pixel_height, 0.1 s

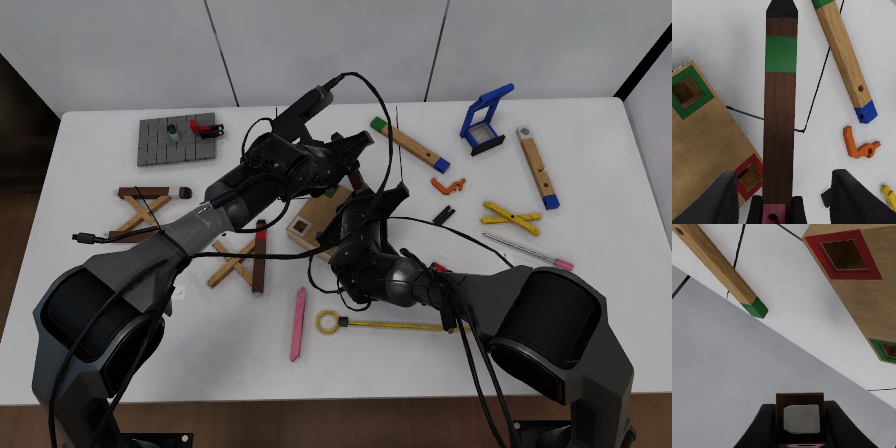R 29 740 400, 5 57 82, -82 49 -29, 18. L -8 686 422, 33 81 48, 80 -51 31, 39. Camera 861, -2 90 43, 100 2 0

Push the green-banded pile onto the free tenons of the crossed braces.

R362192131502499500482 L341167175501501500501
